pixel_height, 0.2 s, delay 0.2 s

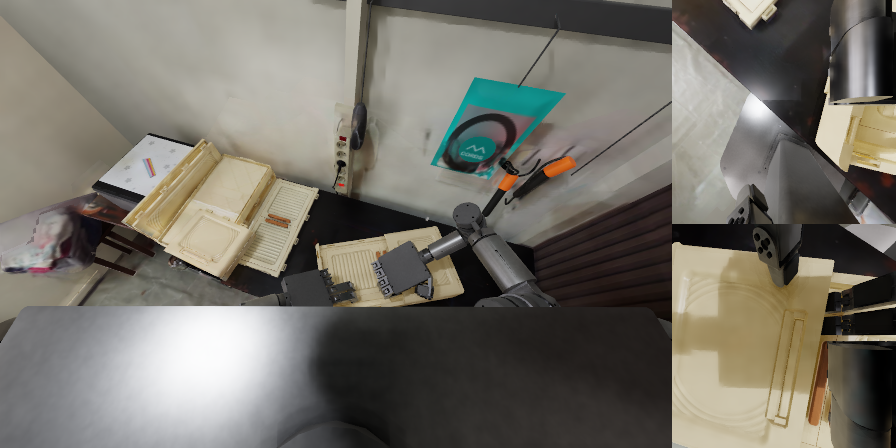R 249 800 180, 49 87 4, 79 -43 -45, 48, tips -107 -45 147, -126 -95 147, -103 -113 144, -52 -80 42, -35 -102 41. L -80 809 90, -28 92 -25, 39 35 85, 168, tips -105 4 160, -202 183 100, -179 205 95, -47 84 40, -28 104 41. Base. Camera 906, 0 88 48, 100 1 0

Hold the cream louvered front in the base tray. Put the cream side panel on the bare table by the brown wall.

R409288107499500499469t500499499i504504497m506506496r500500500l500500499 L313316097t500500500r500500499l500500500
